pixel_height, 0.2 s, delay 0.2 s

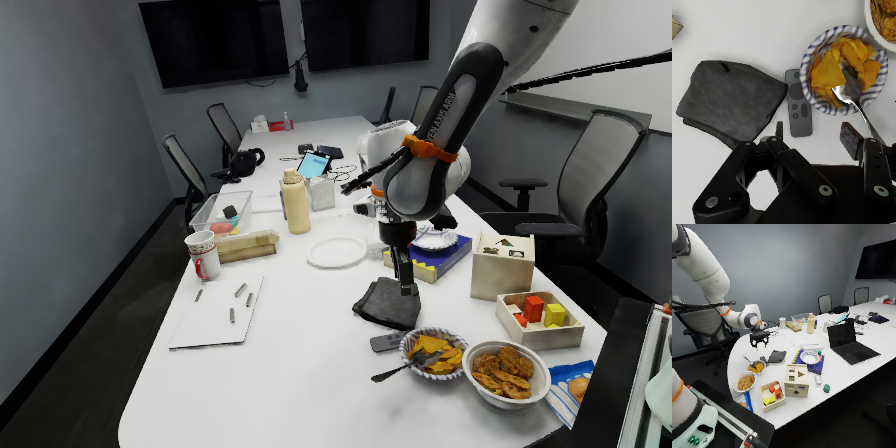R 98 464 647, 6 100 0, 3 0 -100, 64. Camera 630, -4 43 90, 99 10 0

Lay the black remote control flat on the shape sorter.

R384325062499485506499
